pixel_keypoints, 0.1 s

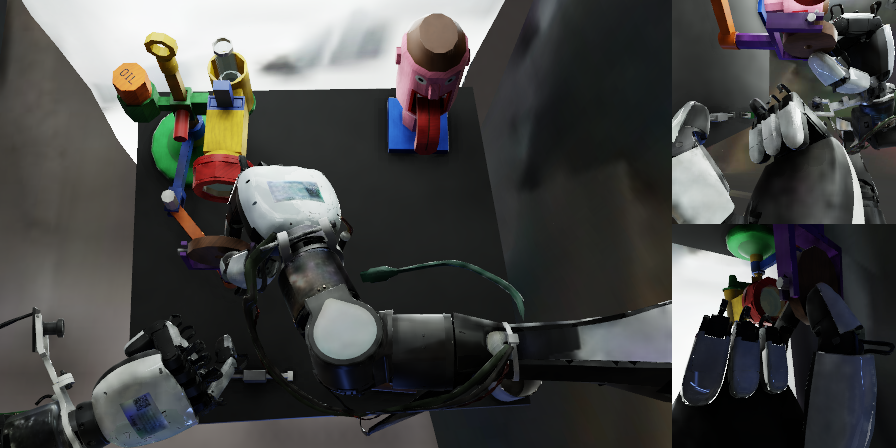R -111 25 726, -88 17 44, 0 93 -37, 9, tips 43 84 58, 44 49 63, 24 70 -1, 38 69 -17, 50 68 -32. L -158 146 784, 39 -9 92, 86 -32 -40, 51, tips 21 -106 78, 21 -27 80, 20 -72 15, 37 -71 4, 53 -69 -8. Camera 854, 0 -37 -93

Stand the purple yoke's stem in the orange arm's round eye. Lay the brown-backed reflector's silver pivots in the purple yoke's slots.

R494507502397495510395579492t500502501i500498501m500500500 L293737500386680501341701499t500500500i500500500
